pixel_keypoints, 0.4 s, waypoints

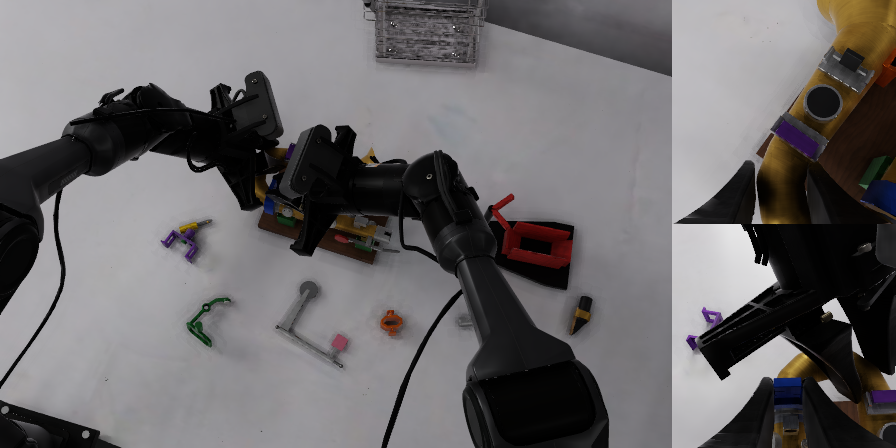R -68 -44 864, -78 -5 62, 32 -88 34, 13. L -85 -90 922, 54 8 83, 28 92 -27, 27. Camera 899, 0 -34 -94

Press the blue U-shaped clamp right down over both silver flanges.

R523459518445470521451448516 L372373500437408504433388496
